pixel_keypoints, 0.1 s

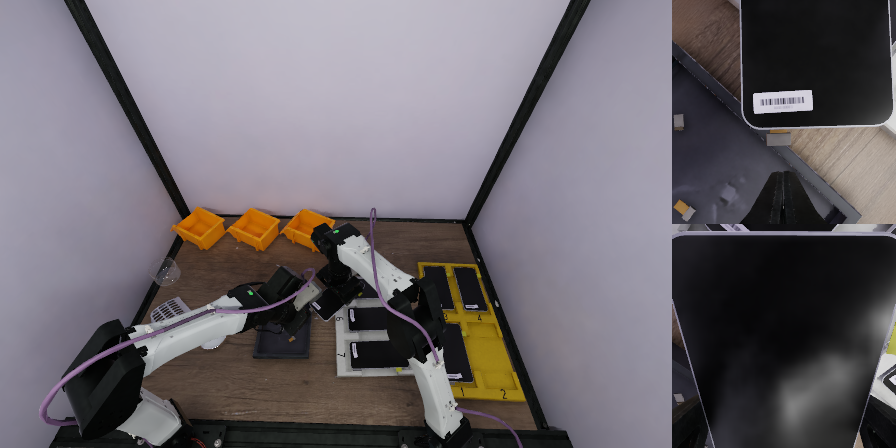R 8 204 846, 0 69 72, 69 53 -50, 76. L -91 254 801, 38 37 85, 67 51 -53, 0. Camera 859, 1 -69 -73

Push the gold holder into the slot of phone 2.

R503568500497594488509612512 L447625510473636509469629509
